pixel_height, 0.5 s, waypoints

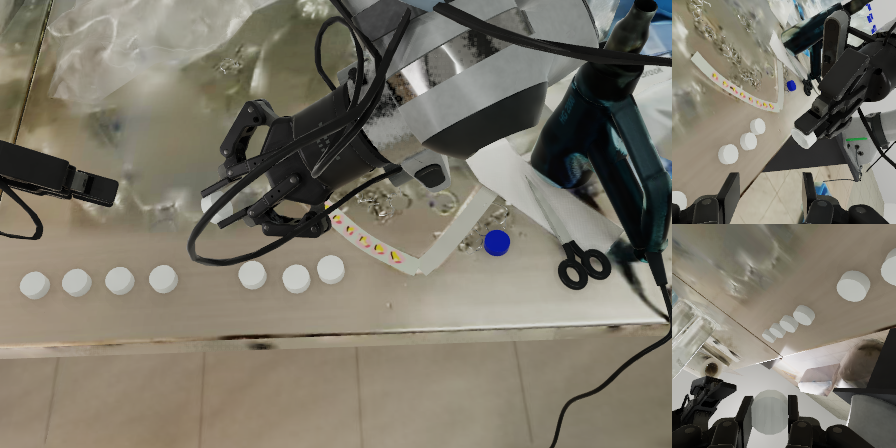R -163 546 318, -85 51 -13, 41 50 -76, 29. L -274 529 327, 87 49 -9, 42 -81 -42, 50. Camera 700, -9 88 47, 99 10 0

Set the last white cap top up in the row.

R223211153488494451471 L092164184485492549501
